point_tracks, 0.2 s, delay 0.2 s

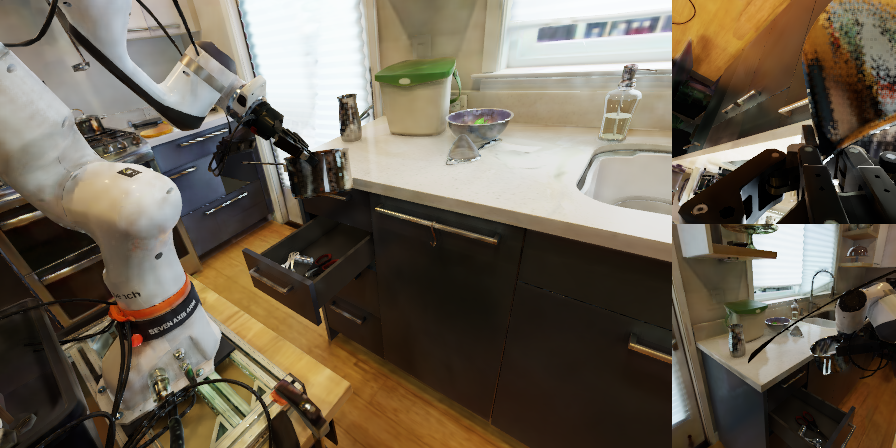R -54 -149 770, 77 63 5, 17 -29 94, 8. Camera 377, -14 -85 -51
0: (272.5, 127.0, 0.764)
1: (311.2, 160.9, 0.757)
2: (314.1, 159.6, 0.783)

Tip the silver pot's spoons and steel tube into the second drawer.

0: (326.6, 99.7, 0.708)
1: (367.8, 138.3, 0.718)
2: (369.2, 135.8, 0.735)
